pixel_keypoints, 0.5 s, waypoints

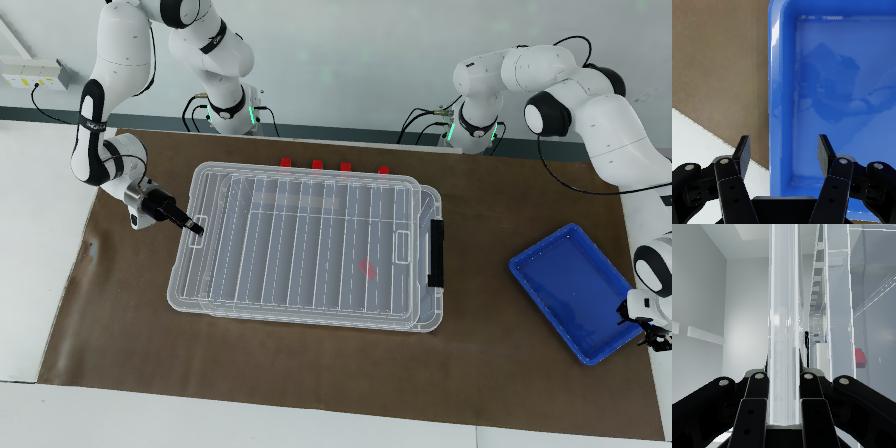R -341 17 1180, 83 47 -31, 11 40 91, 15. L 745 272 1195, 7 46 88, -53 -74 43, 59. Camera 1286, 0 -40 -92

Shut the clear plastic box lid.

R330477500362508506365513495 L818642499779642500806685498
